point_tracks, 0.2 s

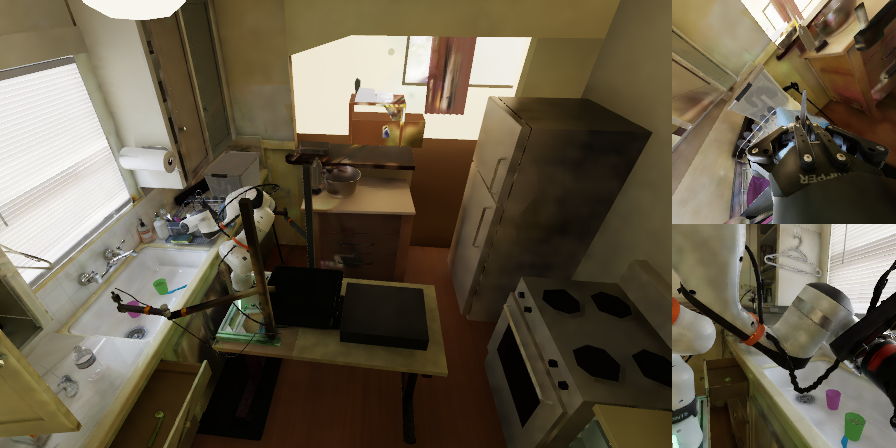R -800 -79 2232, 20 -30 93, 67 73 9, 7. Camera 1427, 0 -82 -57
0: (206.1, 217.1, 2.120)
1: (214.8, 210.6, 2.230)
2: (217.6, 213.6, 2.233)

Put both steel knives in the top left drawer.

0: (208.2, 209.8, 2.080)
1: (217.3, 204.2, 2.192)
2: (219.4, 206.5, 2.194)
